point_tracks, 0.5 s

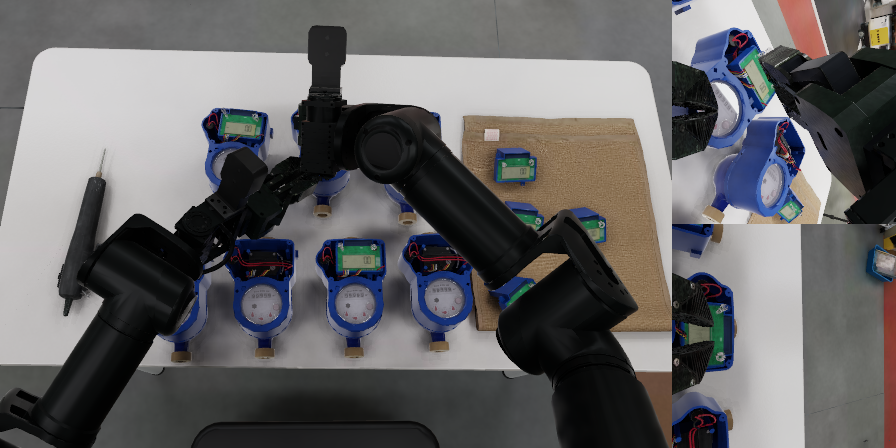R -9 -177 931, 3 -29 96, 100 4 -1, 15. L -38 -89 924, 61 -45 65, 71 67 -20, 0. Camera 958, 3 -33 -94
0: (327.2, 123.5, 0.816)
1: (319.4, 114.3, 0.931)
2: (340.9, 115.1, 0.930)
10: (260.7, 200.2, 0.846)
11: (317.0, 172.3, 0.922)
12: (308.2, 164.2, 0.926)

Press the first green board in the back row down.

0: (326.8, 132.7, 0.830)
1: (323.6, 123.2, 0.946)
2: (335.7, 123.6, 0.945)
10: (260.8, 200.9, 0.847)
11: (316.9, 173.6, 0.924)
12: (308.1, 165.5, 0.928)
